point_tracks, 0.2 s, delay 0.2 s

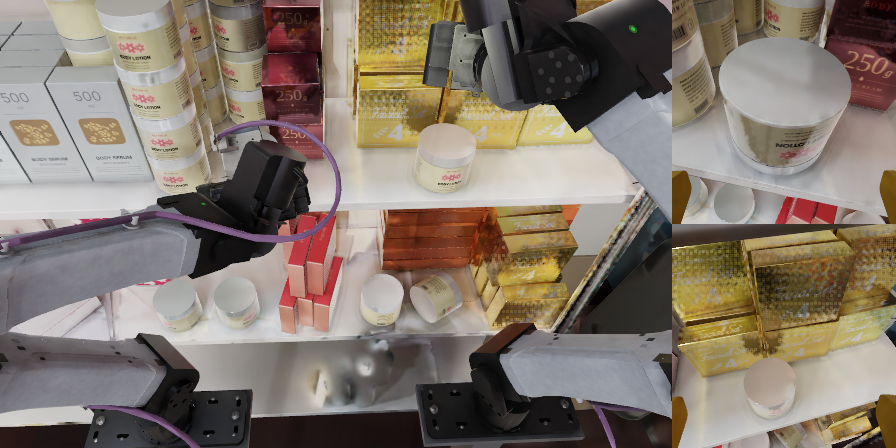R 176 -184 543, 19 -37 91, 98 15 -14, 92. L -120 -58 720, -14 -38 91, 97 -22 6, 93. Camera 567, 0 -67 -75
0: (508.1, 67.4, 0.434)
1: (443.2, 53.5, 0.551)
2: (546.6, 63.9, 0.535)
10: (253.8, 213.8, 0.611)
11: (292.2, 176.2, 0.724)
12: (216.9, 192.8, 0.717)

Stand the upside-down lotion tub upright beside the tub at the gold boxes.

0: (508.0, 67.3, 0.434)
1: (442.9, 53.4, 0.551)
2: (546.9, 64.0, 0.535)
10: (264.8, 189.5, 0.641)
11: (292.1, 162.3, 0.761)
12: (220.0, 178.7, 0.742)
